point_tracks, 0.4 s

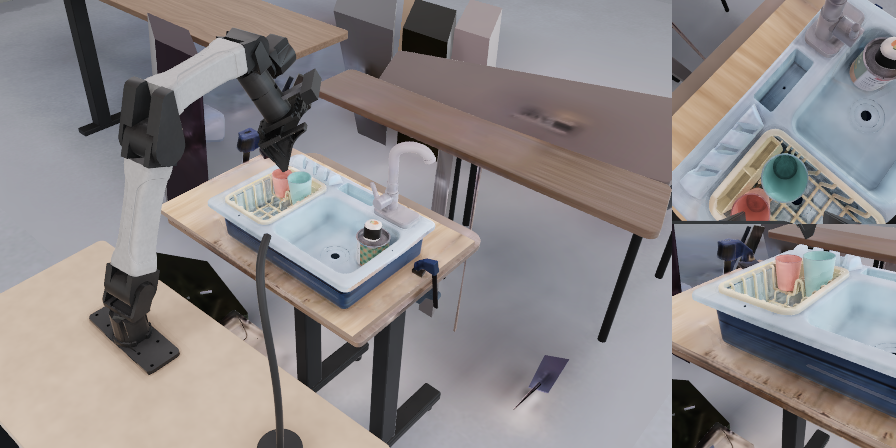R -105 -135 1366, 50 71 50, -6 60 -80, 65. Camera 881, 0 -80 -60
0: (251.3, 110.8, 1.306)
1: (286.8, 147.1, 1.399)
2: (281.8, 168.8, 1.332)

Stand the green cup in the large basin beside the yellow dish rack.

0: (266.0, 127.5, 1.330)
1: (299.5, 162.7, 1.423)
2: (295.5, 184.3, 1.355)
